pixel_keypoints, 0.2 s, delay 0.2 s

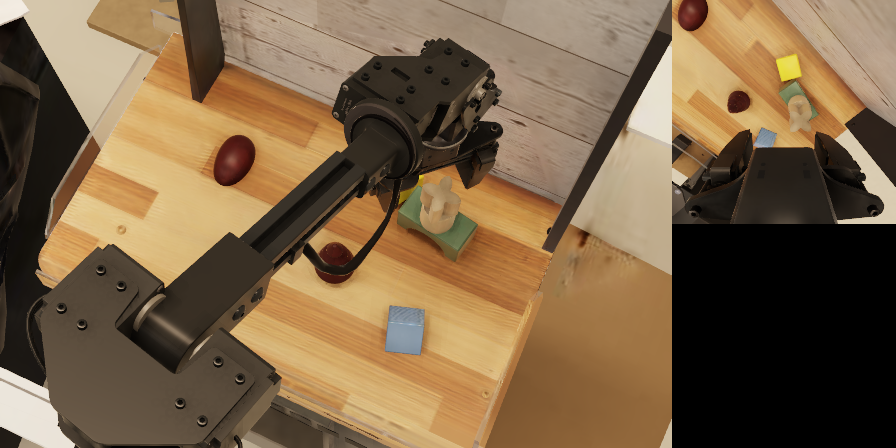R 67 -31 793, -1 36 93, 95 -30 12, 56. Camera 864, 0 -36 -93

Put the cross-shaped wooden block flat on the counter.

R622336538558470532650421533
